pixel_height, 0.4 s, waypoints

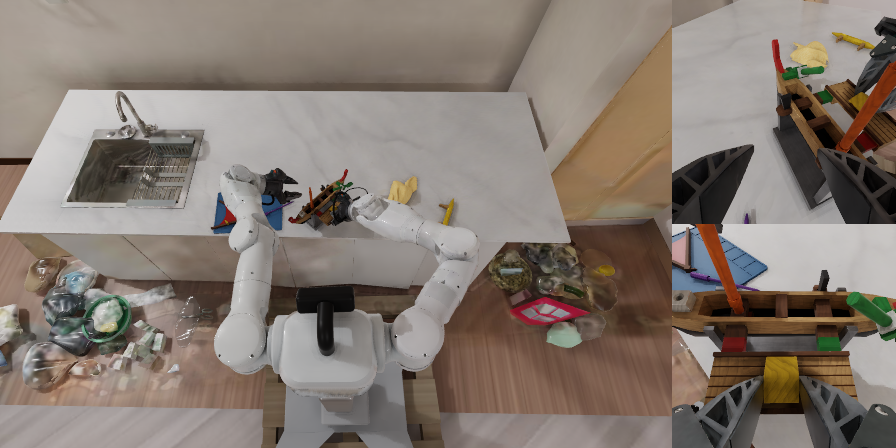R -26 1233 740, -48 75 46, 69 -1 73, 24. L -171 1190 808, 75 60 28, 35 0 -94, 49. Camera 1351, -2 88 48, 100 2 0

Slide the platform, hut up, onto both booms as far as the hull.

R333209119500500500476 L297189161500500500501
